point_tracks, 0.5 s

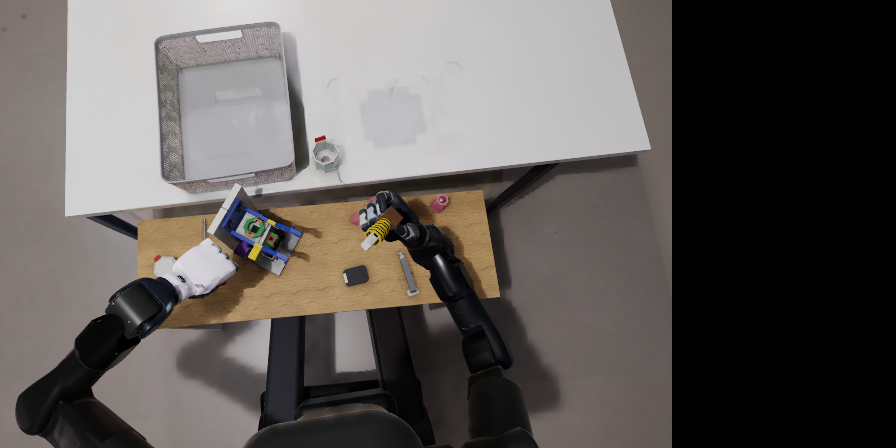R 89 -8 786, 6 -4 -100, -60 -80 0, 28, tips -55 89 160, -59 137 172, -48 91 112, -66 101 104, -85 106 97. L -219 111 939, -4 29 96, 74 -64 22, 15, tips -5 98 162, -6 142 168, 13 109 112, 26 107 111, 47 108 113. Camera 1061, -1 -22 -97
0: (379.8, 222.2, 0.906)
1: (399.7, 230.7, 0.786)
2: (382.1, 207.3, 0.786)
3: (-0.055, 0.089, 0.160)
4: (-0.059, 0.137, 0.172)
5: (-0.048, 0.091, 0.112)
6: (-0.066, 0.101, 0.104)
7: (-0.085, 0.106, 0.097)
10: (210.0, 269.3, 0.824)
11: (229.8, 275.6, 0.943)
12: (215.7, 287.5, 0.936)
13: (-0.005, 0.098, 0.162)
14: (-0.006, 0.142, 0.168)
15: (0.013, 0.109, 0.112)
16: (0.026, 0.107, 0.111)
17: (0.047, 0.108, 0.113)

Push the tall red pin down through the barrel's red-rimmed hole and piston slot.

0: (379.2, 222.9, 0.905)
1: (393.9, 225.1, 0.785)
2: (386.5, 215.2, 0.785)
3: (-0.055, 0.088, 0.160)
10: (191.8, 226.7, 0.785)
11: (225.9, 249.7, 0.893)
12: (217.5, 256.9, 0.890)
